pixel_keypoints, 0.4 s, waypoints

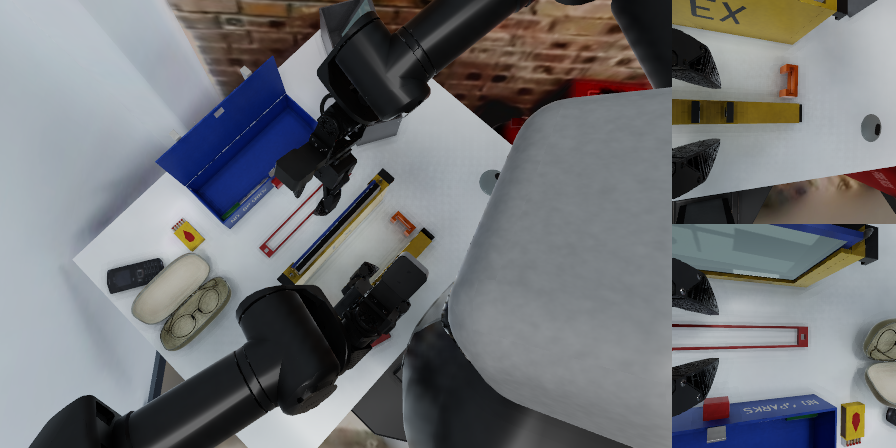R -56 -42 832, -31 49 82, -73 -67 13, 44. L 94 106 764, 35 -19 92, 72 68 -13, 51. Camera 854, 0 -19 -98

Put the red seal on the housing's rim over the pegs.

R489425549484491543461459544 L533622500566608499536565501
